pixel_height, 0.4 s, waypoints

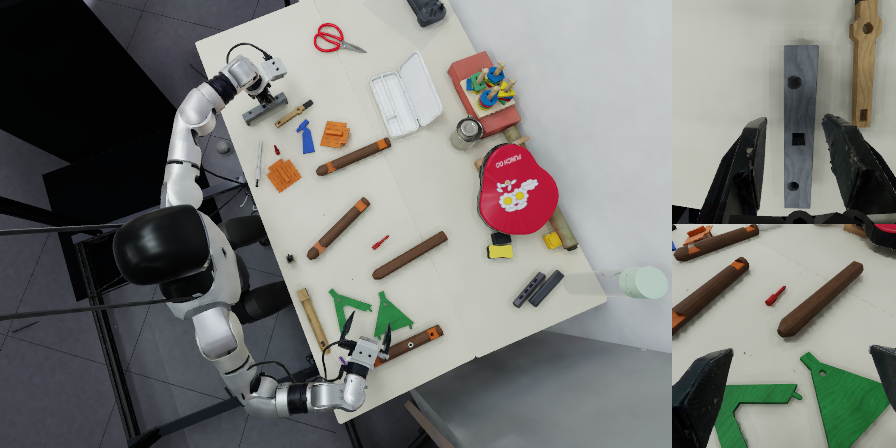R 83 919 -64, 29 37 88, 95 -1 -31, 83. L -193 975 554, 22 96 15, 53 2 -85, 36. Camera 1040, 0 98 19, 100 0 0

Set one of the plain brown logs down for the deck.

R370321121 L269097067498500499501
